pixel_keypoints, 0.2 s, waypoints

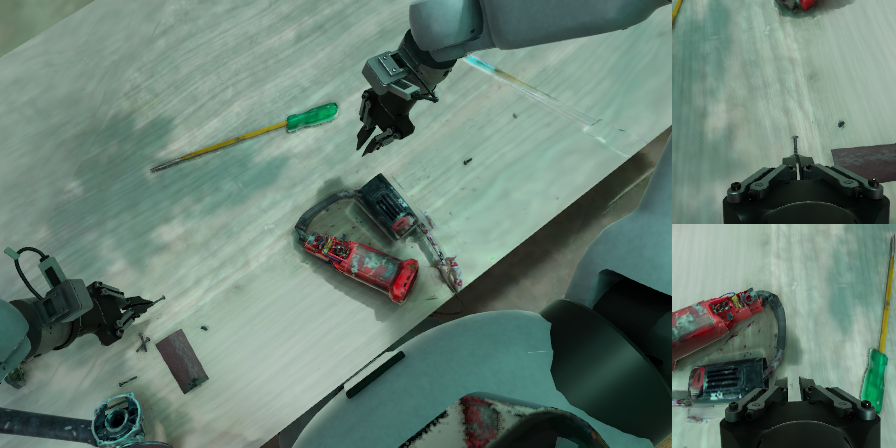R 43 -120 957, -33 44 84, -59 -79 18, 13. L -301 130 949, 37 0 93, 47 86 -19, 4. Camera 1011, 0 -22 -98

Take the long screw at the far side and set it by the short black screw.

R521363486498438487488417486 L294602493350597493345581492
